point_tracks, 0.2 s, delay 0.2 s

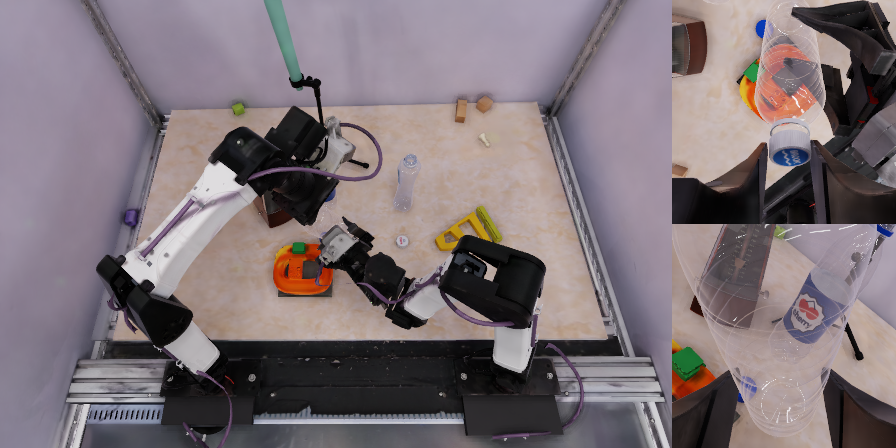R -4 14 955, -58 -70 42, 72 -68 -14, 58. L -55 -23 819, 32 17 93, 72 60 -36, 30. Camera 966, -3 -49 -87
0: (367.6, 271.0, 0.904)
1: (321.6, 242.4, 0.960)
2: (347.3, 218.2, 0.949)
10: (278.7, 197.4, 0.707)
11: (316.1, 219.8, 0.810)
12: (297.8, 204.3, 0.828)

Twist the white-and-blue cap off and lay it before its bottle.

0: (367.6, 271.0, 0.903)
1: (328.3, 235.9, 0.956)
2: (340.8, 224.3, 0.951)
10: (277.1, 197.3, 0.707)
11: (309.7, 211.3, 0.816)
12: (300.1, 214.4, 0.821)
